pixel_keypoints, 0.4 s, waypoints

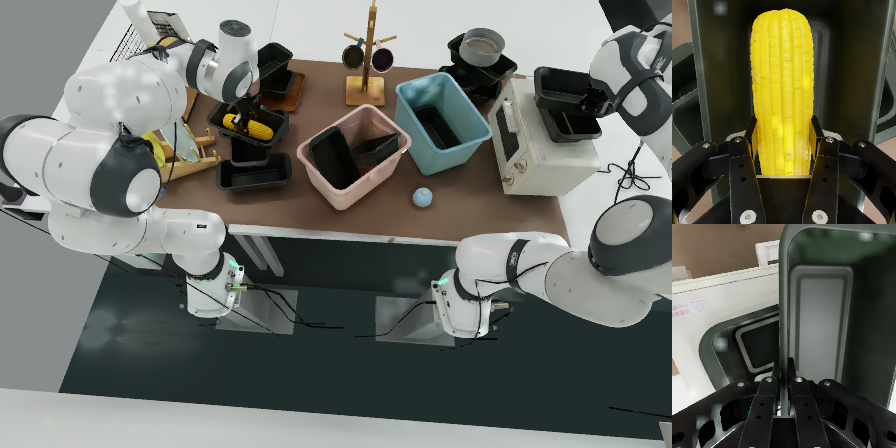R 677 -324 856, 7 14 99, 22 -97 13, 9. L -284 -321 1020, -16 35 92, 39 -83 39, 48. Camera 951, 1 -42 -91

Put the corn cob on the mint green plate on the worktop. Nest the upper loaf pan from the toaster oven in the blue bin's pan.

R777248441740303448742292448 L400283418407323420403333435
